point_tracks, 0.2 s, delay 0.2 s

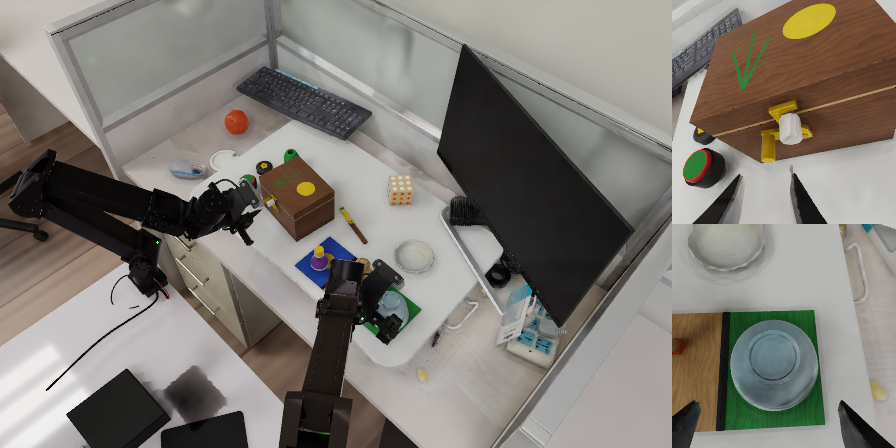R 89 177 1105, 47 12 87, 68 58 -45, 86. L -198 -43 1257, 58 -24 78, 55 82 -16, 31. Camera 1063, 0 -61 -79
0: (352.9, 309.5, 1.000)
1: (360.4, 292.1, 1.129)
2: (396.4, 324.9, 1.082)
10: (215.1, 217.9, 1.164)
11: (258.9, 214.8, 1.253)
12: (247.6, 197.5, 1.261)

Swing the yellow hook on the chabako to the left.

0: (352.8, 309.6, 1.000)
1: (360.1, 291.9, 1.129)
2: (396.6, 325.3, 1.081)
10: (215.3, 217.2, 1.162)
11: (259.2, 213.7, 1.251)
12: (247.5, 196.1, 1.259)
